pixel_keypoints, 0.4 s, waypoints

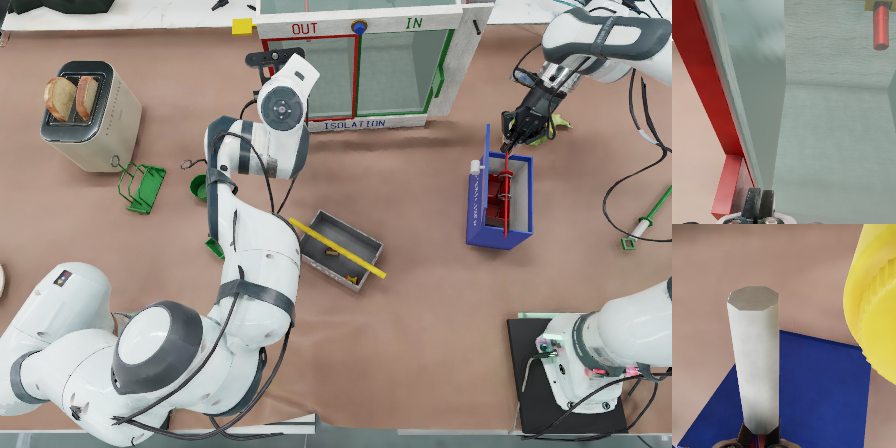R 438 -192 1021, -34 72 61, 94 25 23, 6. L -131 -322 970, -13 -39 91, 98 -16 7, 0. Camera 1037, -1 -33 -94

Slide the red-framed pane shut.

R700325500667387501674390499 L450310467455302471443304471
